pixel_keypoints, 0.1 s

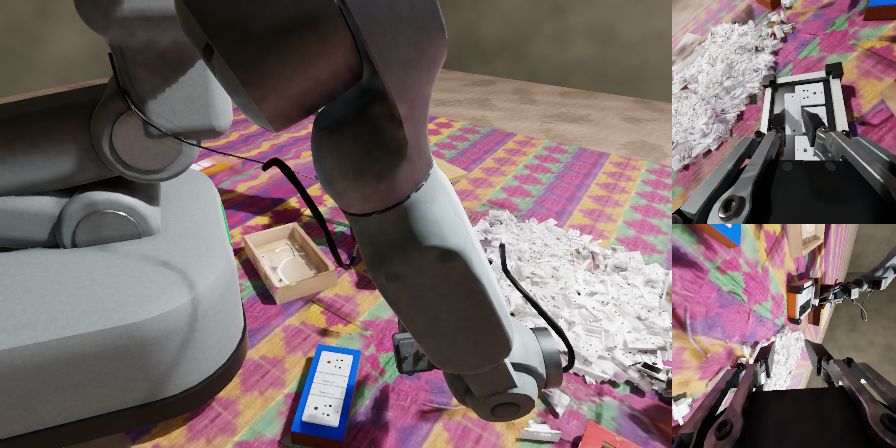R 177 138 730, 10 0 100, -14 -99 1, 43. L 142 -8 1088, 39 90 -17, -92 38 -11, 22. Camera 663, 0 -86 -51

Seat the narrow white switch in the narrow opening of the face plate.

R621651500611657500606595500 L547432505564499505572494503
